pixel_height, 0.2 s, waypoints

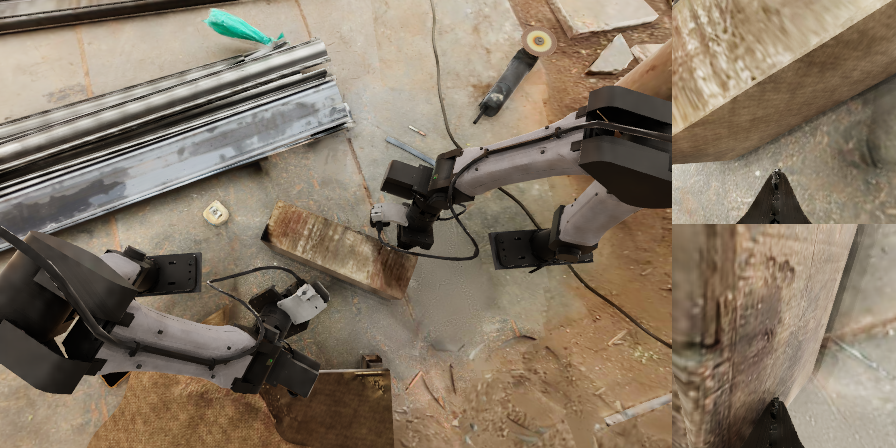R 180 737 130, -17 87 -46, 15 49 86, 0. L -58 693 42, 25 73 64, 62 38 -69, 0. Camera 828, 4 97 24, 100 -4 0

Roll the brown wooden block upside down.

R397261105490495513500 L294287136500498491500
